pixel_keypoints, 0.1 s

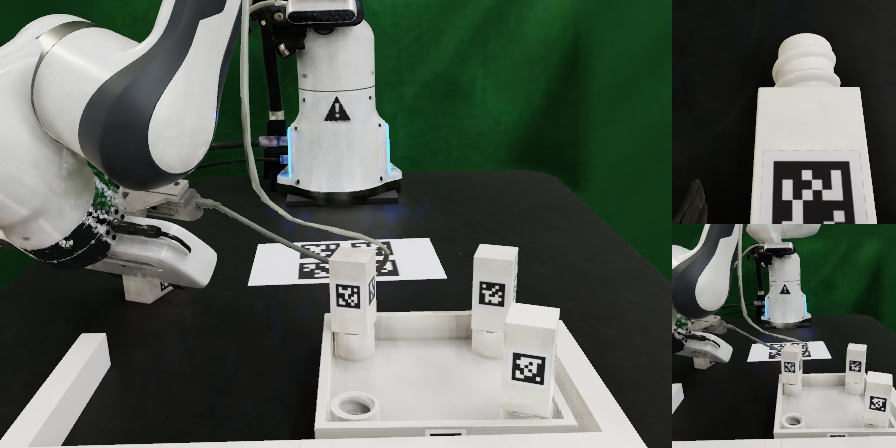R -192 50 695, 30 44 85, 92 12 -38, 61. Camera 283, -3 -95 -31

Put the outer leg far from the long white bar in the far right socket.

R244493507288567503347581504
